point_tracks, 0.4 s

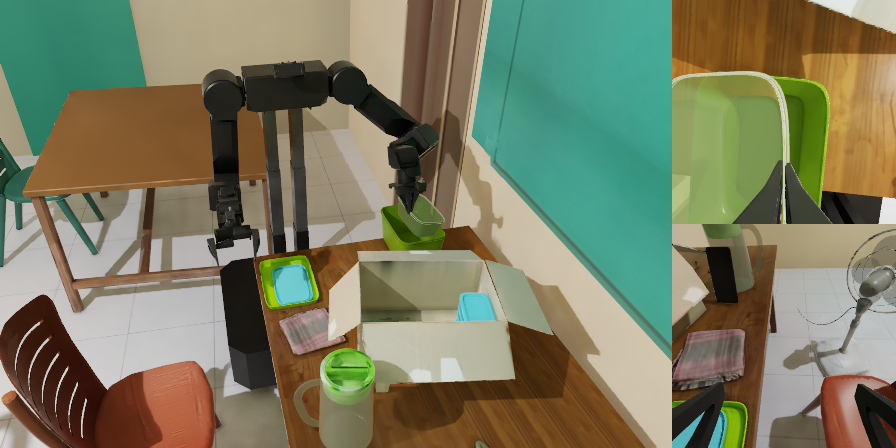R -279 100 1505, 21 83 -51, -97 14 -18, 99. L 232 -43 1699, 11 96 24, -94 18 -30, 2. Camera 1105, 0 -83 -57
0: (231.6, 224.0, 1.567)
1: (257.7, 256.5, 1.516)
2: (214.9, 262.8, 1.494)
10: (406.3, 172.9, 1.669)
11: (406.2, 211.0, 1.695)
12: (412.4, 209.8, 1.702)

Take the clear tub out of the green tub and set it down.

0: (232.0, 224.3, 1.569)
1: (258.1, 256.7, 1.518)
2: (215.3, 263.0, 1.496)
10: (384.9, 160.5, 1.672)
11: (380.5, 198.8, 1.691)
12: (386.7, 198.8, 1.694)
